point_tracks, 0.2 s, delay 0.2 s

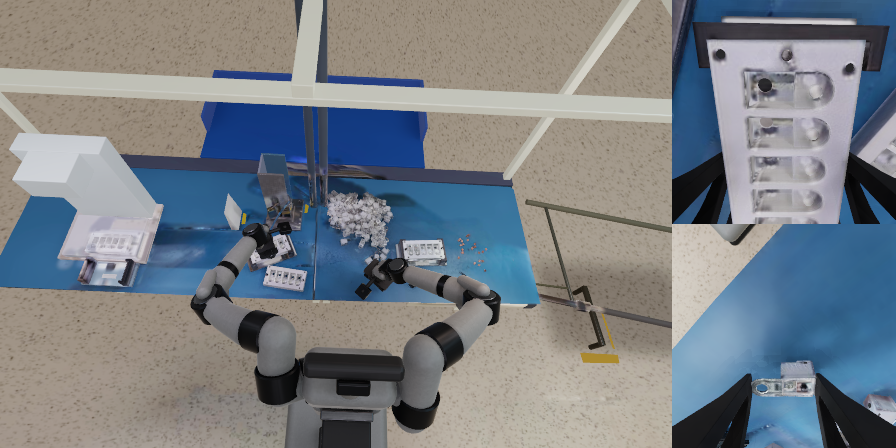R 154 214 1396, 1 45 89, -72 -62 32, 44. L -254 90 1427, 11 44 89, 40 80 -45, 76. Camera 1352, 2 -48 -88
0: (380.9, 270.9, 1.289)
1: (384.4, 287.7, 1.386)
2: (371.3, 276.2, 1.406)
10: (259.6, 234.7, 1.320)
11: (272.9, 258.6, 1.405)
12: (264.8, 237.5, 1.448)

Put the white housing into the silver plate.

0: (380.9, 270.9, 1.289)
1: (383.6, 287.0, 1.387)
2: (372.1, 276.9, 1.405)
10: (258.6, 231.7, 1.305)
11: (271.4, 254.4, 1.394)
12: (264.4, 236.1, 1.431)
